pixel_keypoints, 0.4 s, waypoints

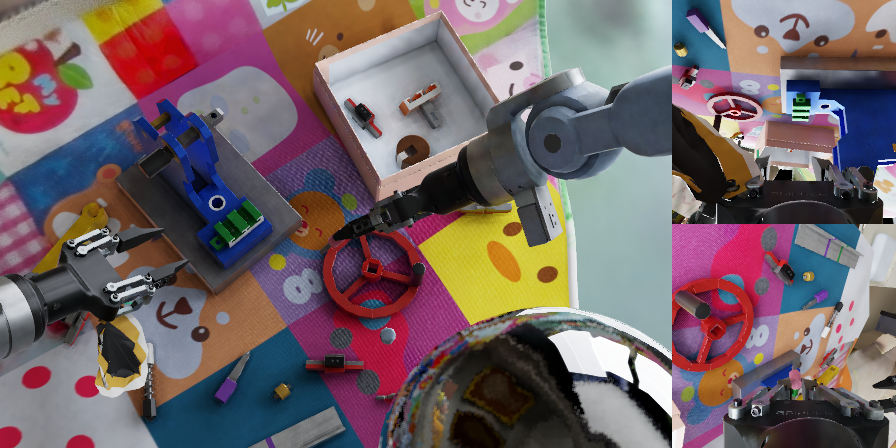R 9 12 1061, -78 34 52, -49 19 -85, 12. L -183 27 1007, 65 -30 70, -65 -69 31, 46. Camera 1113, 0 -39 -92

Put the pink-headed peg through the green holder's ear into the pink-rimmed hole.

R538420493469497491464510502 L241593500315504501353571499
